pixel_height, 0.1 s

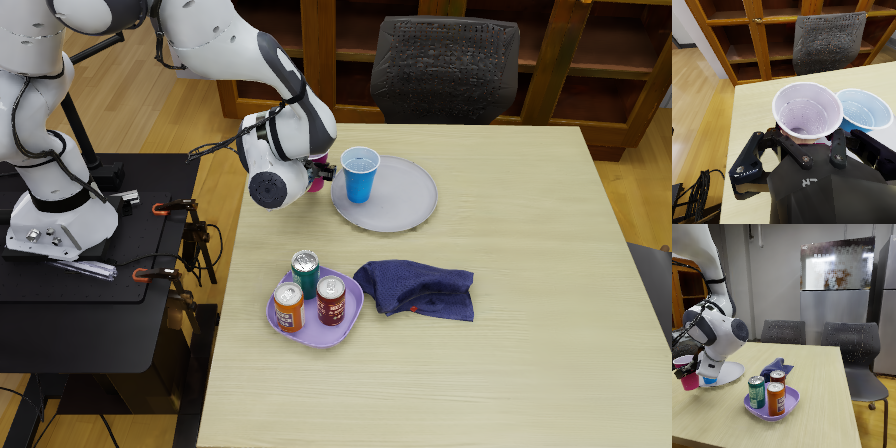R -59 893 970, 18 56 81, 97 1 -23, 72. Camera 1003, 0 75 66, 100 0 0

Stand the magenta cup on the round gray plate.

R312164112501500500499
